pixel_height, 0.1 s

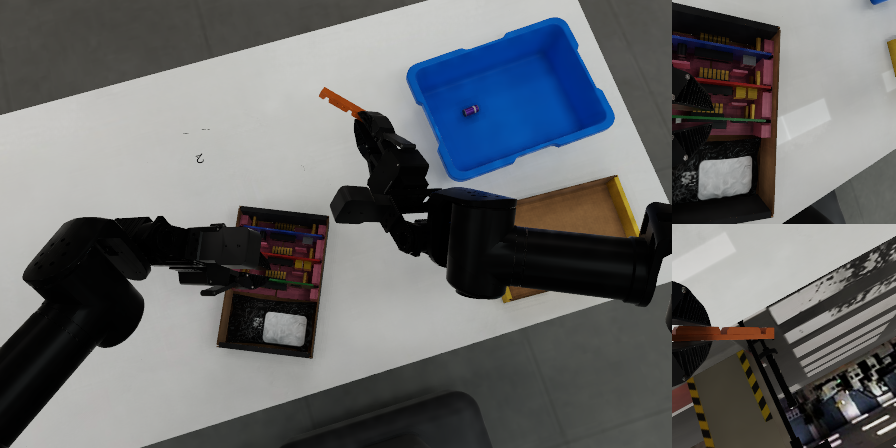R 48 873 380, -36 33 87, 36 -81 46, 12. L -120 916 146, 51 86 -4, -9 1 -100, 10. Camera 1024, 0 97 24, 100 0 0

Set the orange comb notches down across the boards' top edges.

R364135163525477483488 L266254166509484496513
